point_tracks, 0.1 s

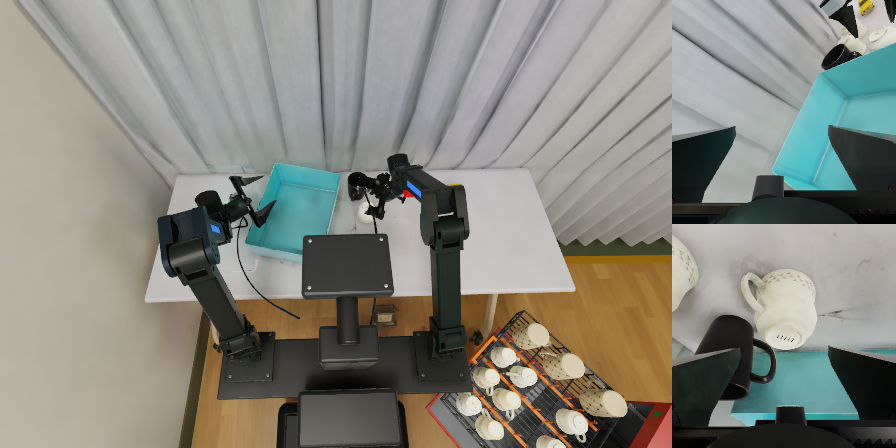R 118 -73 1069, -48 27 83, -28 86 -44, 81. L -210 -103 946, 71 -53 46, 34 83 44, 84. Camera 993, 0 -47 -88
0: (391.7, 190.6, 0.969)
1: (373.1, 191.3, 1.091)
2: (366.5, 215.2, 1.047)
10: (234.1, 210.6, 0.890)
11: (274.9, 205.0, 0.969)
12: (260.1, 175.3, 0.923)

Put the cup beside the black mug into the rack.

0: (388.4, 195.5, 0.997)
1: (371.1, 196.2, 1.120)
2: (364.3, 219.6, 1.074)
10: (234.1, 210.5, 0.890)
11: (274.9, 205.0, 0.969)
12: (260.1, 175.1, 0.923)
